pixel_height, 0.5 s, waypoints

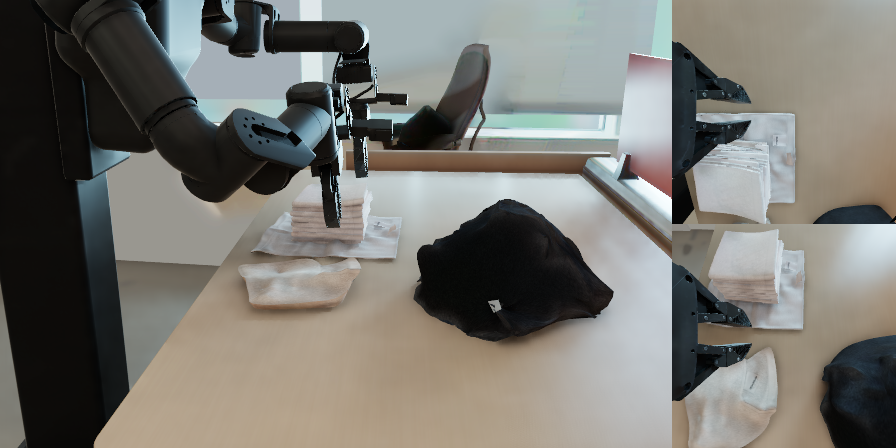R -6 376 1254, 9 96 26, -8 27 -96, 30. L 63 370 1635, 6 98 -20, -15 -19 -97, 32. Camera 478, 0 29 96, 100 0 0

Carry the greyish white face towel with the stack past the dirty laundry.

R333220092502504507499 L353179093500500510498
